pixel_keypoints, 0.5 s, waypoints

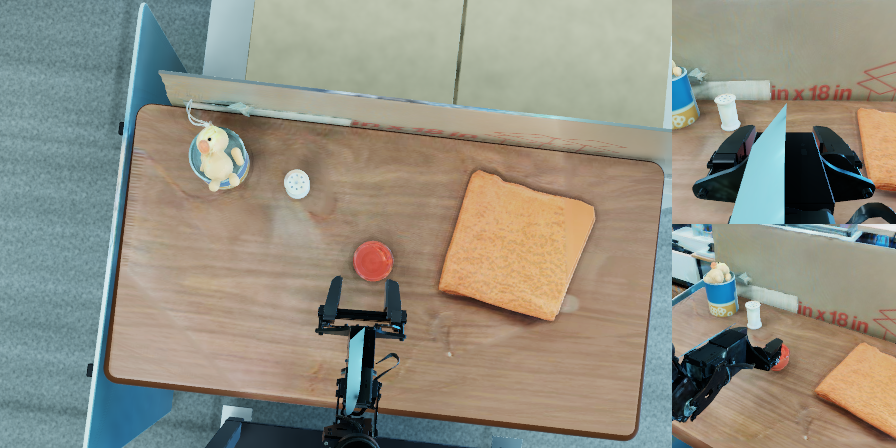R 31 73 1164, 7 -95 29, 100 7 2, 49. Camera 1240, 1 -7 -100

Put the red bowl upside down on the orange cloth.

R525758532503596522566606522
